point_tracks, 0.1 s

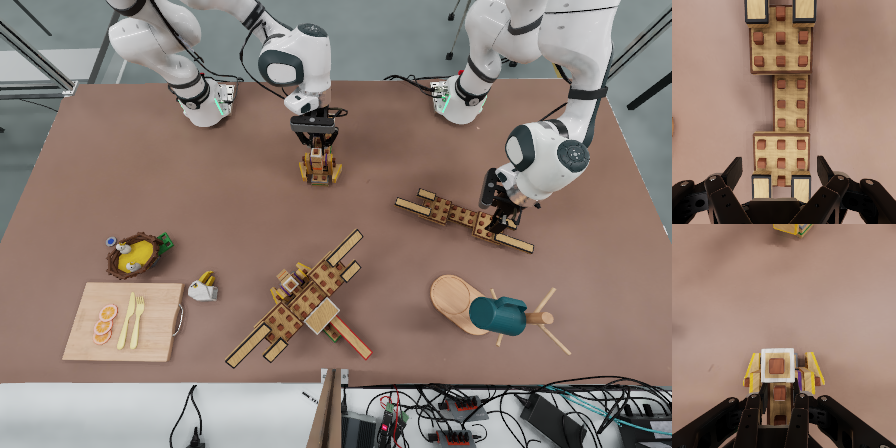R -61 -246 919, -1 59 81, -100 -6 3, 32. L 507 -21 900, 3 35 94, 37 -87 32, 89. Camera 939, -2 -34 -94
0: (316.3, 119.0, 0.821)
1: (325.6, 151.4, 0.918)
2: (310.2, 150.6, 0.919)
10: (510.6, 202.1, 0.788)
11: (492.8, 203.5, 0.917)
12: (486.6, 232.2, 0.883)

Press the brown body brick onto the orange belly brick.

0: (316.1, 119.7, 0.824)
1: (320.9, 151.6, 0.921)
2: (315.0, 151.3, 0.922)
10: (510.6, 202.1, 0.788)
11: (492.8, 203.5, 0.917)
12: (486.6, 232.3, 0.882)
